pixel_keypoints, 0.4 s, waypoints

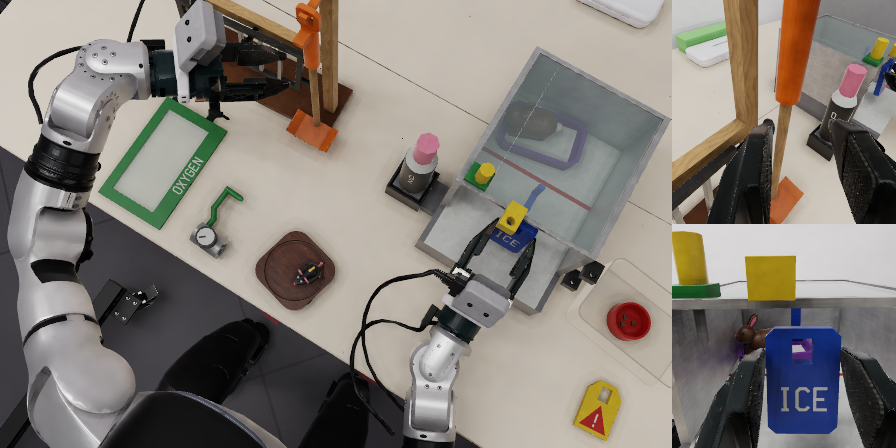R 208 15 739, 52 -85 1, 85 52 -13, 43. L -65 -169 690, 96 -9 26, 17 93 -34, 32. Camera 849, 0 -24 -97

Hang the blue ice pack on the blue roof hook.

R623638501668503498683516505 L331276500445305499438240501
